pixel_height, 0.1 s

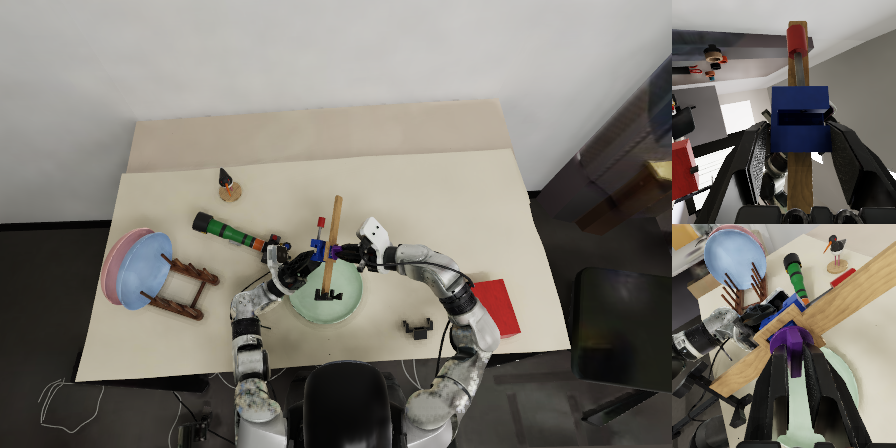R 23 807 313, -85 45 28, 43 30 85, 11. L -35 839 320, 73 -54 42, -50 -84 -21, 41. Camera 1023, 1 90 43, 100 -1 0

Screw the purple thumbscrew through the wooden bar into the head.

R341252219501500500514 L314255184500500500459
